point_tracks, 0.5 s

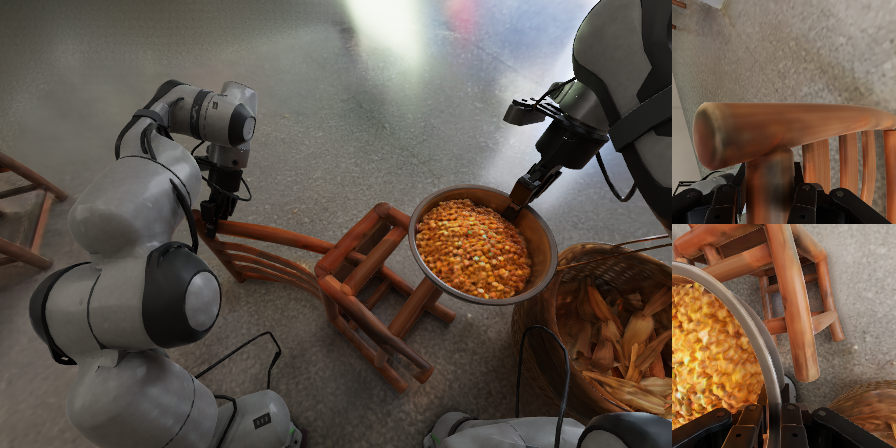R 316 -22 559, -25 72 65, 76 -27 59, 11. L -307 17 793, -27 92 29, 18 -25 95, 38. Camera 1003, -6 -52 -85
0: (560.0, 153.9, 0.481)
1: (508.3, 213.9, 0.550)
2: (515.7, 209.6, 0.568)
10: (223.6, 185.9, 0.759)
11: (221.5, 227.9, 0.821)
12: (209.2, 233.9, 0.766)

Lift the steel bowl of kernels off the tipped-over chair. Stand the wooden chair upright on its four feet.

0: (576.2, 137.2, 0.452)
1: (518.7, 200.8, 0.525)
2: (523.1, 198.0, 0.537)
10: (224.9, 188.6, 0.764)
11: (218.8, 232.4, 0.806)
12: (214.5, 234.4, 0.787)
